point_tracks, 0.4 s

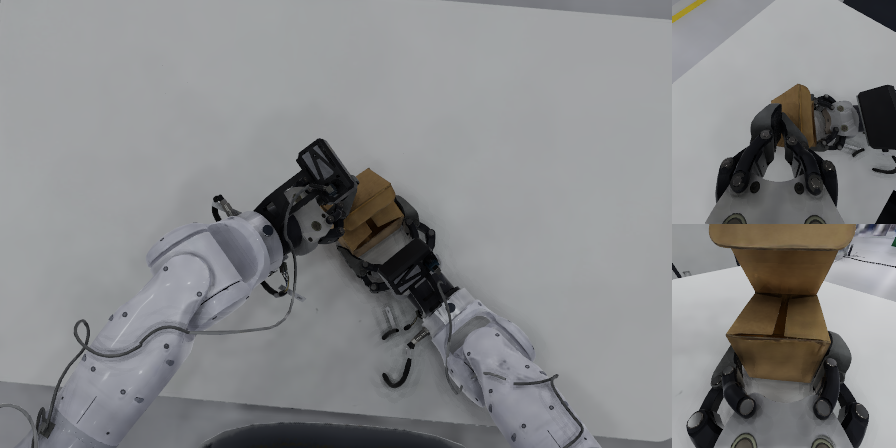R 38 1 1186, -63 -75 19, 77 -62 12, 91. L 17 -40 1092, 69 -39 61, 57 81 -13, 0. Camera 1211, 0 -16 -99
0: (422.7, 293.0, 1.163)
1: (332.5, 250.8, 1.179)
2: (396.1, 199.2, 1.192)
10: (279.3, 229.6, 1.019)
11: (354.3, 198.4, 1.091)
12: (345.1, 185.4, 1.094)

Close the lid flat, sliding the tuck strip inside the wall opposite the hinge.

0: (422.6, 293.0, 1.163)
1: (343.7, 241.7, 1.182)
2: (385.2, 208.0, 1.190)
10: (294.6, 246.2, 1.035)
11: (368.4, 215.9, 1.107)
12: (359.3, 203.1, 1.110)
